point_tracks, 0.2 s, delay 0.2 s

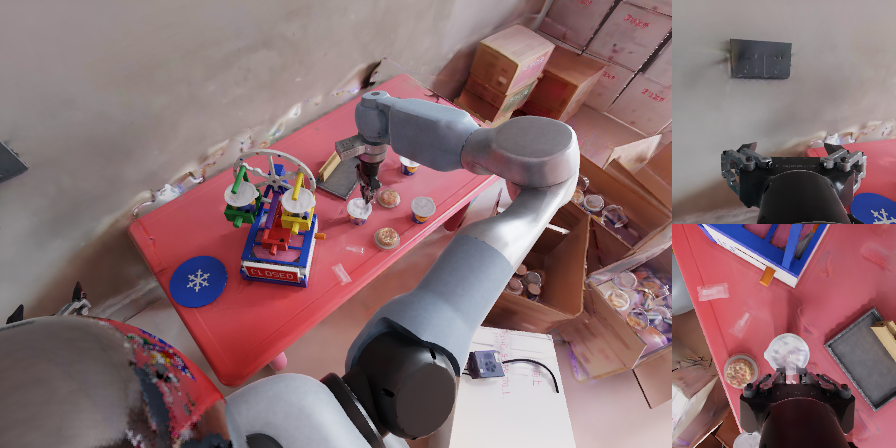R 84 -69 1006, -1 55 84, -36 -78 51, 18. L -565 136 703, -42 -57 71, 89 -39 22, 104. Camera 883, 0 -55 -83
0: (369.1, 171.3, 0.906)
1: (368.2, 204.8, 0.997)
2: (362.9, 194.9, 1.016)
10: (40.5, 341.4, 0.618)
11: (83.6, 279.7, 0.716)
12: (16.8, 306.6, 0.689)

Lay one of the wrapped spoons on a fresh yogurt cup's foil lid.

0: (362.7, 177.5, 0.911)
1: (361.2, 208.0, 1.006)
2: (358.4, 202.8, 1.016)
